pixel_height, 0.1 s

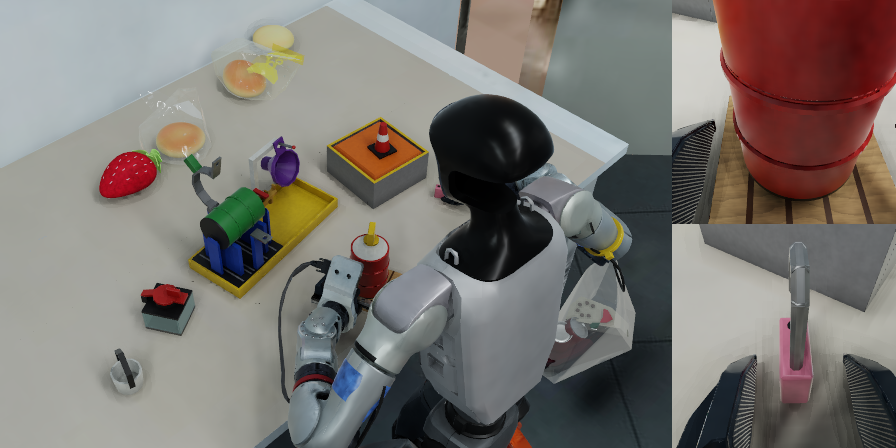R 211 1072 1131, -89 38 25, 27 1 96, 39. L 46 1042 887, 47 24 85, 88 -3 -47, 81. Camera 1089, 0 72 70, 100 0 0

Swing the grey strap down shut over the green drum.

R448193014500499500499 L358282061503501500501
